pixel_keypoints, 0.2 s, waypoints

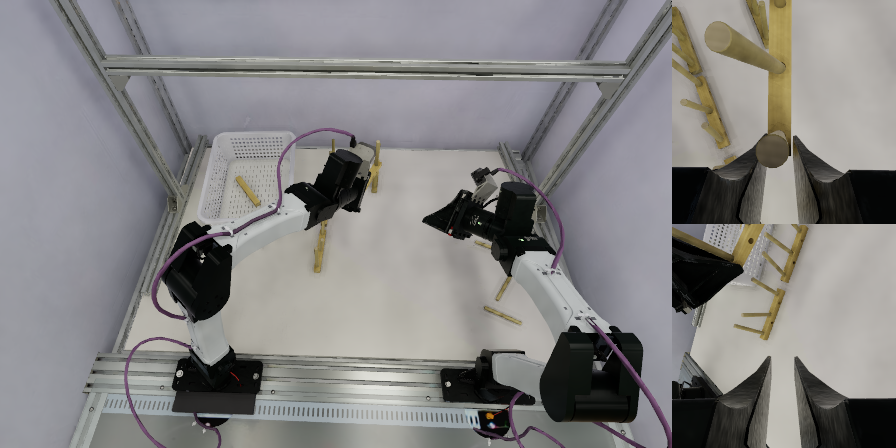R 220 -10 864, -64 -36 68, 69 13 71, 16. L 53 -74 933, 42 -30 86, 87 40 -29, 18. Camera 928, -1 -56 -83

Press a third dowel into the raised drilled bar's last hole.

R639523500591492503598495497 L521475513533456523525453515
